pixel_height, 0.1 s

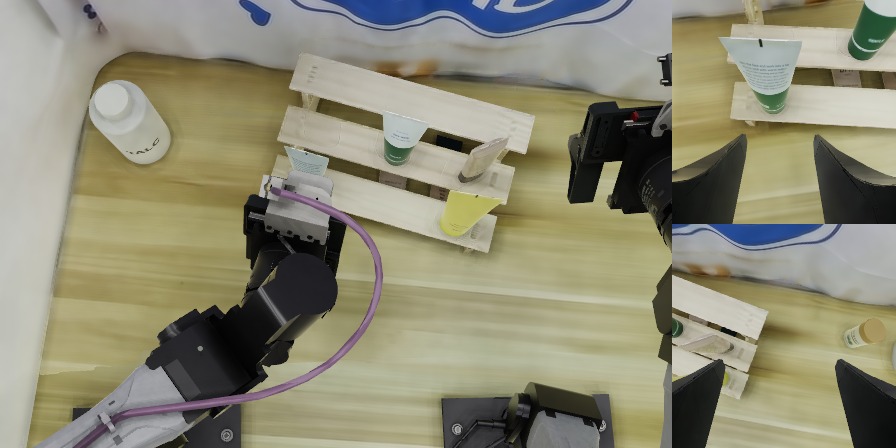R 264 613 207, -6 55 83, 100 -1 8, 83. L -36 763 167, 20 45 87, 97 1 -24, 50. Camera 905, 0 98 20, 100 0 0

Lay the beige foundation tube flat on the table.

R588144275501492501499 L281207157498504500501
